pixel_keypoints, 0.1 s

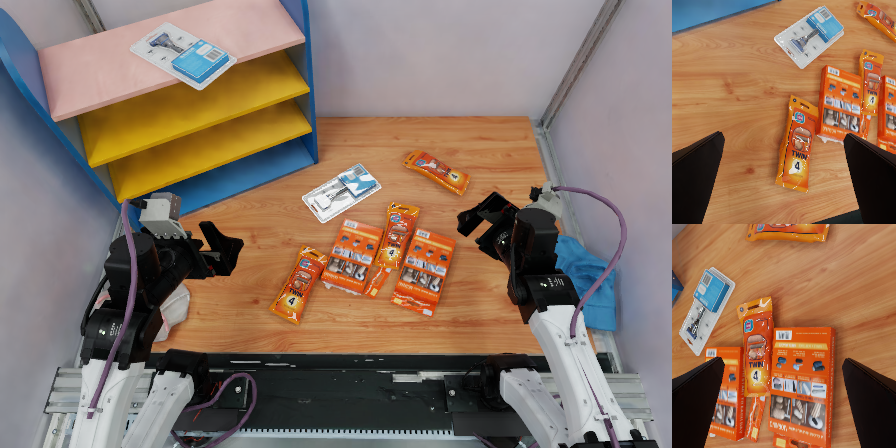R 293 3 885, -1 -53 85, 82 48 30, 90. L -220 34 795, 31 -58 75, 91 -3 -40, 90. Camera 965, -2 -51 -86

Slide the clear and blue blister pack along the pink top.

R660553501621482503661520502 L339584494403518492356517493
